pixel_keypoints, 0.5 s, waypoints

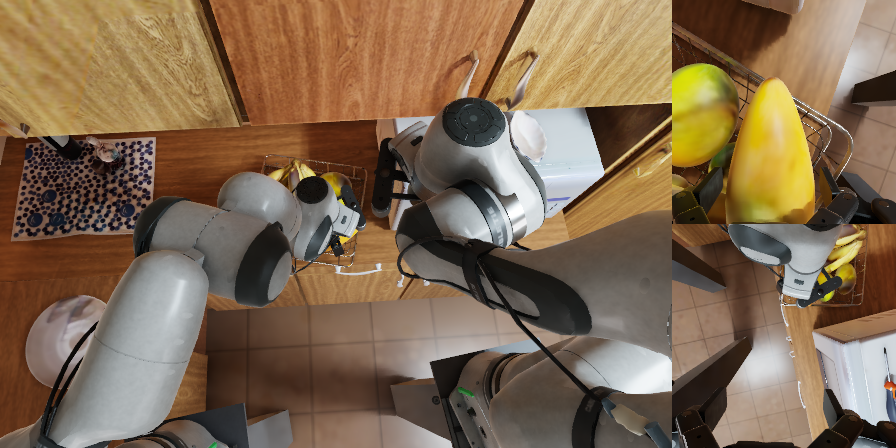R 151 -19 833, -1 27 96, 17 -95 27, 89. L -11 33 1274, 12 30 95, 37 87 -32, 89. Camera 1306, 0 -34 -94

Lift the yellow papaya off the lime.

R594453500 L490498500502539502490497497
